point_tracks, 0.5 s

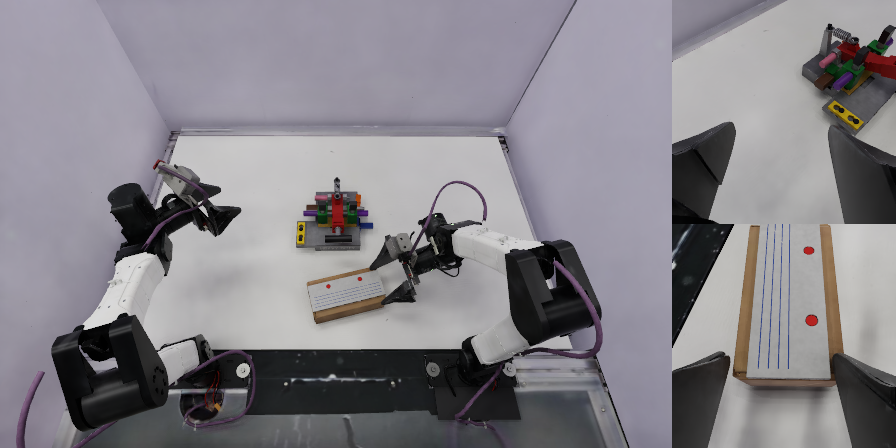R 107 141 822, -91 38 16, -25 -81 53, 84. L -257 -58 783, 70 -53 48, 71 61 -35, 80. Camera 853, 1 -51 -86
0: (427.3, 264.5, 0.803)
1: (387.0, 302.4, 0.795)
2: (373.4, 263.7, 0.849)
10: (176.9, 226.9, 0.726)
11: (238.0, 211.9, 0.766)
12: (212.1, 186.6, 0.801)

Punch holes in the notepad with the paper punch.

0: (426.1, 263.1, 0.806)
1: (385.7, 300.7, 0.800)
2: (372.5, 261.8, 0.852)
10: (176.9, 226.8, 0.726)
11: (238.1, 211.9, 0.766)
12: (212.1, 186.4, 0.801)
